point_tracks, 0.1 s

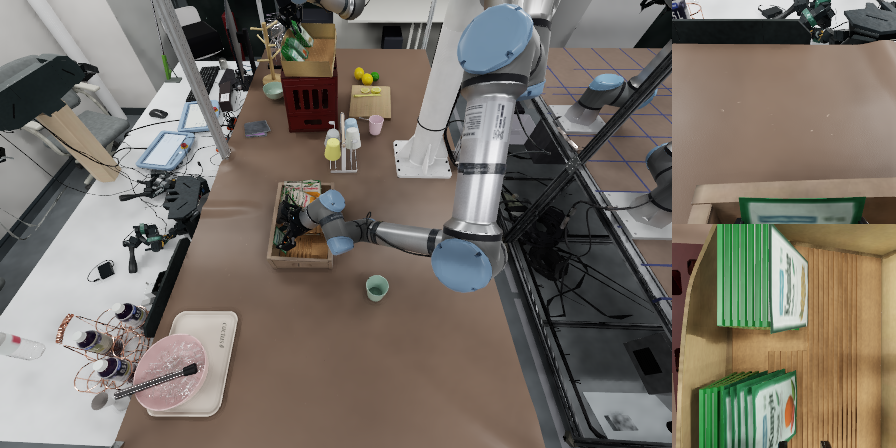R -183 -914 1363, 35 55 76, 94 -18 -30, 24. L -212 55 1082, -67 42 62, 2 -82 58, 75. Camera 1013, -1 -57 -82
0: (285.2, 2.0, 1.271)
1: (293.2, 32.6, 1.369)
2: (301.7, 29.0, 1.356)
10: (298.3, 225.5, 1.008)
11: (281.3, 228.2, 1.110)
12: (277.8, 249.6, 1.055)

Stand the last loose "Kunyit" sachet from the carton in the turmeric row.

0: (284.7, -0.2, 1.265)
1: (292.8, 30.6, 1.363)
2: (301.3, 27.0, 1.350)
10: (298.1, 222.1, 0.990)
11: (280.3, 228.2, 1.084)
12: (277.8, 243.7, 1.045)
